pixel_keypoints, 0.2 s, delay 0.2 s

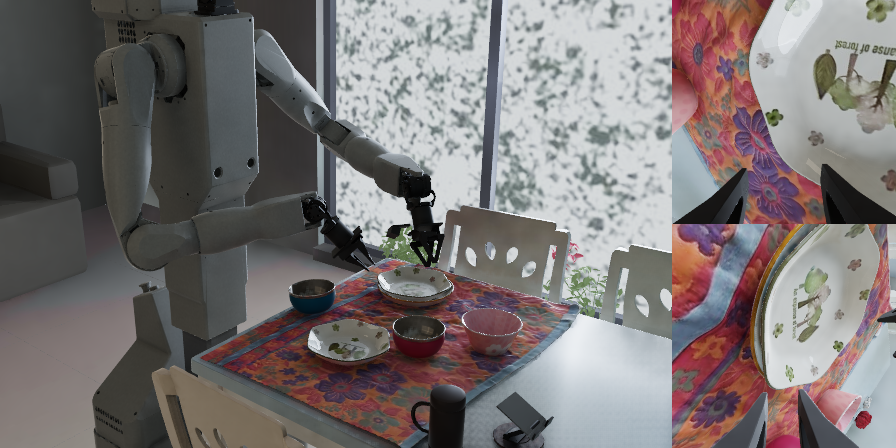R 87 108 2074, 69 70 19, 72 -68 -11, 19. L 251 98 2079, 15 96 -23, -24 26 94, 44. Base. Head 0 56. Camera 908, 0 -94 -34

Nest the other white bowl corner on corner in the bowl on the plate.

R494503477519560478532542477 L597496470599567476610561472 B500500500 E500501
